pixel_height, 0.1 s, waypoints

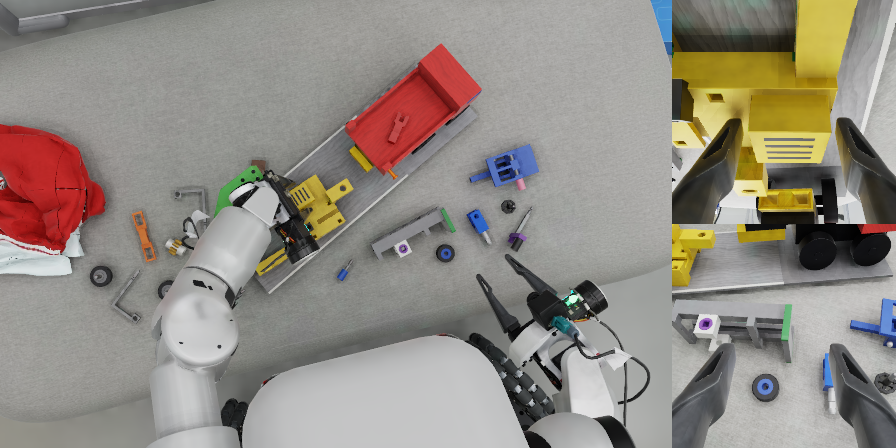R 212 894 20, -53 34 77, 82 0 57, 41. L -48 976 123, 31 92 21, -54 -1 84, 41. Camera 1023, 1 100 9, 100 -1 0

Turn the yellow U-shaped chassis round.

R500272129500501500500 L295199047499501500459
